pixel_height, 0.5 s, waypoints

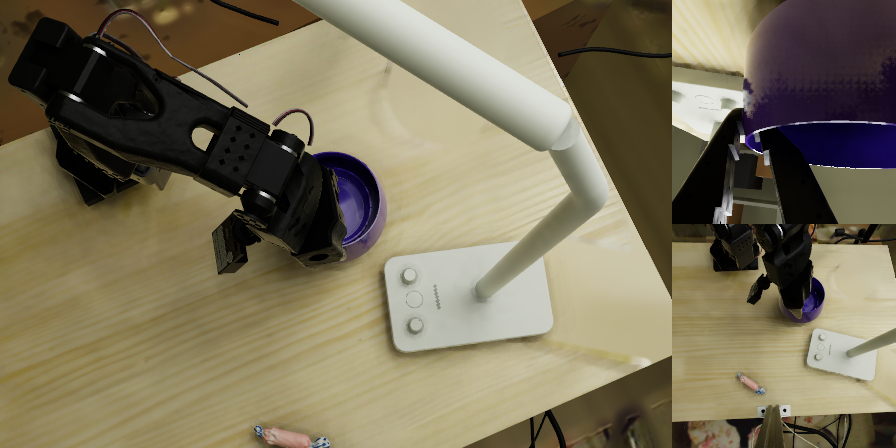R -2 797 147, 27 95 -12, -16 17 97, 3. Camera 850, 0 98 19, 100 0 0

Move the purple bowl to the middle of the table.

R284279048500530500497
